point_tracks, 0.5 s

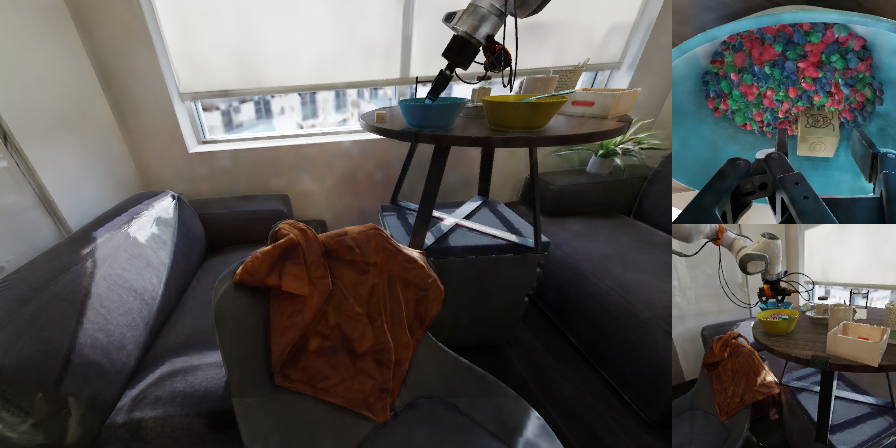R 229 -301 708, -43 71 56, -31 47 -83, 48. Camera 144, -5 -87 -49
0: (454.7, 61.1, 0.641)
1: (424.1, 107.6, 0.736)
2: (423.1, 110.5, 0.680)

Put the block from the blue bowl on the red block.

0: (453.6, 66.1, 0.645)
1: (423.4, 111.3, 0.741)
2: (421.7, 114.8, 0.686)
